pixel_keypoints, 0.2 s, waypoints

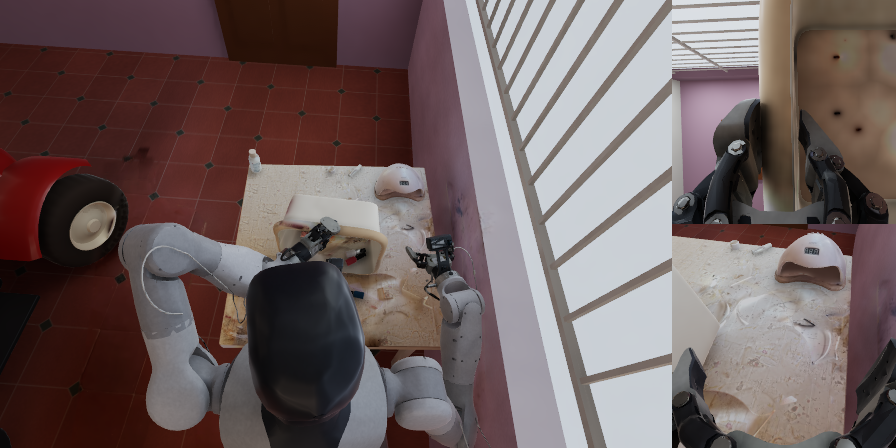R 284 59 1160, -24 -67 70, 97 -18 15, 126. L -4 6 1035, 72 -58 37, -3 51 86, 27. Camera 1213, 2 -52 -85

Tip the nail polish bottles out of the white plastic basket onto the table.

L467543500498508489499503511
